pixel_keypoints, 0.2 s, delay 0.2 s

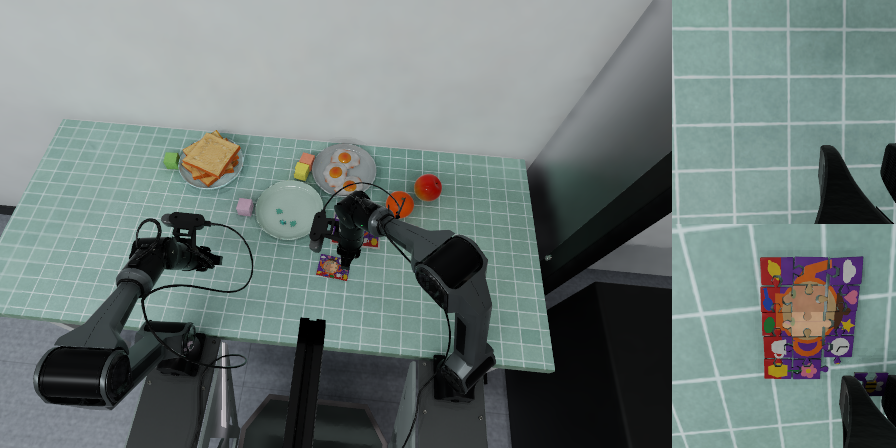R 32 71 1025, -1 47 88, 20 -86 46, 18. L -320 81 965, 2 14 99, 99 10 -3, 28. Camera 979, 2 -46 -89

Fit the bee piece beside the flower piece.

R516515508512554509514539505 L345546500376553500354550500
